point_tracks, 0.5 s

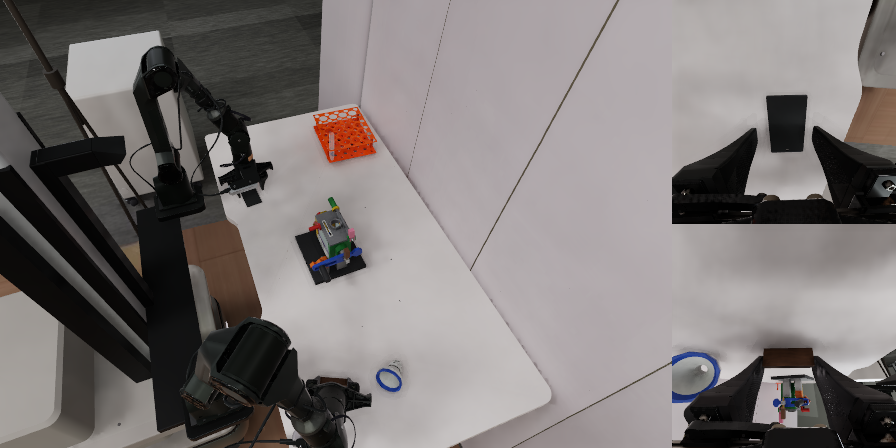R -6 357 910, 5 -2 100, -100 -6 4, 61. L -271 -108 1282, 0 63 78, -90 34 -27, 69. Camera 959, 0 -63 -78
0: (330.2, 409.1, 0.790)
1: (351.5, 385.0, 0.908)
2: (315.3, 382.1, 0.912)
10: (243.5, 161.5, 1.188)
11: (236.5, 194.3, 1.270)
12: (263.6, 185.5, 1.294)

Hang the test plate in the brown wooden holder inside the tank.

0: (330.2, 409.1, 0.790)
1: (342.5, 384.3, 0.909)
2: (324.4, 382.8, 0.911)
10: (243.9, 164.9, 1.198)
11: (236.2, 197.2, 1.279)
12: (263.4, 188.6, 1.304)
